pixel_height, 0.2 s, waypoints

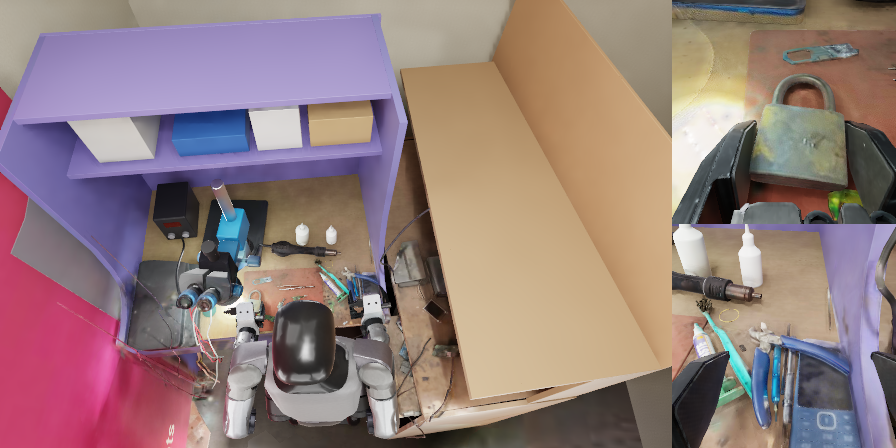R 92 1117 416, -14 33 93, 99 -2 15, 81. L -248 1192 400, -1 45 89, 100 0 1, 48. Camera 1204, 0 87 50, 100 0 0

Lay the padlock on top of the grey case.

L253306025500498500457
